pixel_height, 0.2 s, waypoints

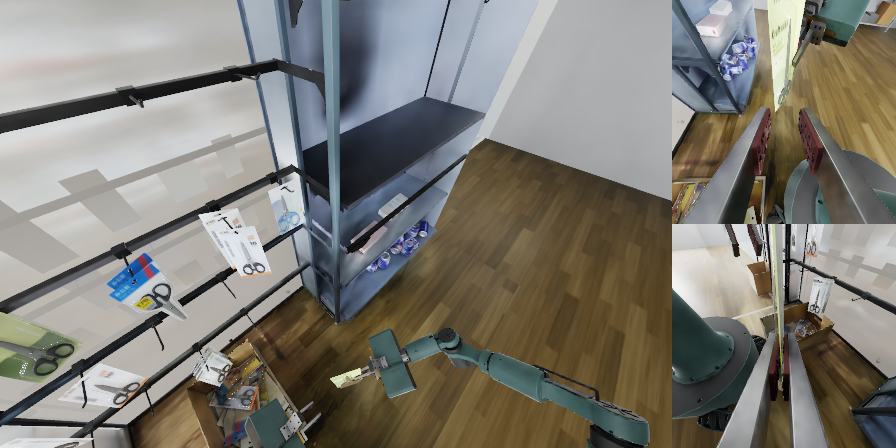R 64 793 132, -85 48 -23, -26 0 96, 2. L -63 757 44, 64 55 53, 67 -8 -74, 21. Base. Camera 1383, 0 73 68, 100 0 0

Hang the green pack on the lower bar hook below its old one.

R359375591500500500498 L321405671506501499501 B500500500
